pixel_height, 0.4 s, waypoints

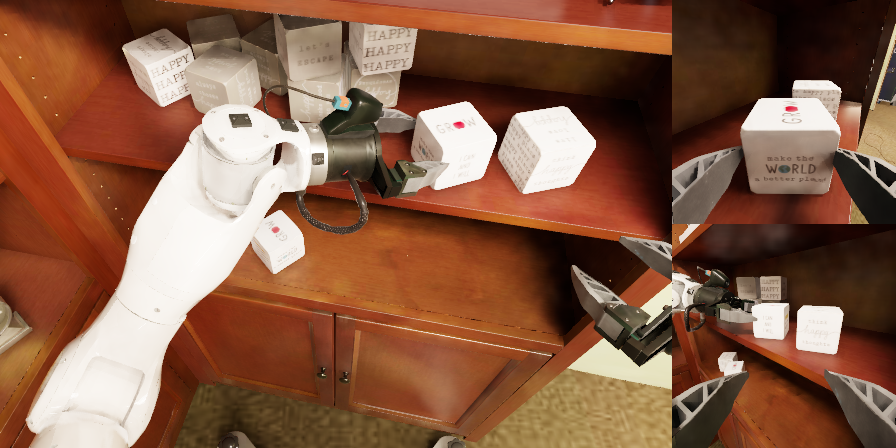R 293 417 261, -50 16 85, 86 -1 51, 83. L 121 406 432, 92 23 32, 33 0 -94, 83. Camera 752, 0 80 60, 100 0 0

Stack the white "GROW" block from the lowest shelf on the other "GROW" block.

R466274228500487502501 L308162353500474498501
